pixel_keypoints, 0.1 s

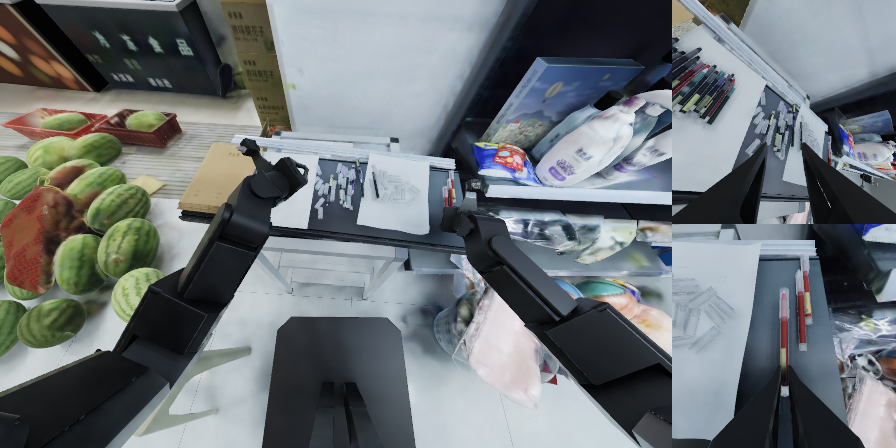R 334 -25 603, 10 -22 97, 99 14 -7, 8. L -90 -123 497, 35 -45 82, 72 -42 -55, 39. Base. Camera 531, 1 -48 -88

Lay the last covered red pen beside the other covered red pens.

R631499515607488513613488514 L433448500472413495455436504 B500500500
